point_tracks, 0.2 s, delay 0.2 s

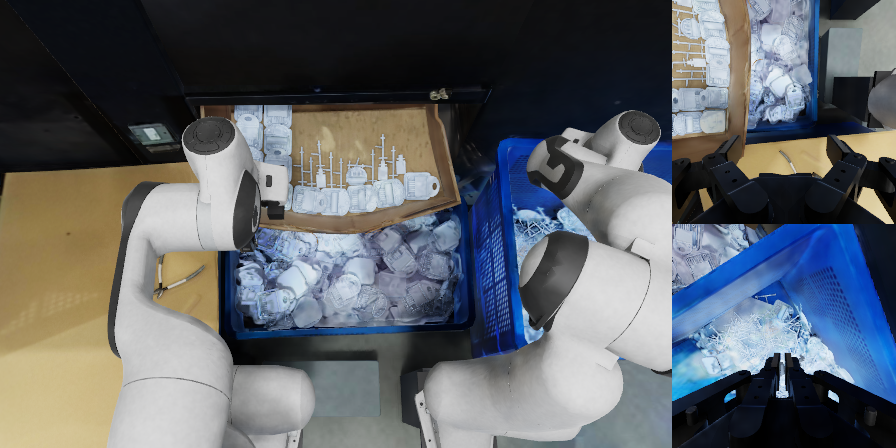R 549 -92 1111, 11 22 97, 54 -83 13, 5. L -163 -2 926, 2 35 93, 1 93 -36, 85. Camera 1622, -1 -35 -94
0: (588.5, 168.4, 0.995)
1: (565.0, 189.8, 1.110)
2: (570.0, 181.1, 1.113)
10: (241.3, 198.2, 0.814)
11: (252.3, 248.1, 0.908)
12: (255.2, 198.6, 0.945)

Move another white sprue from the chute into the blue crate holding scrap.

0: (587.1, 168.7, 0.998)
1: (560.5, 192.8, 1.111)
2: (568.2, 179.1, 1.117)
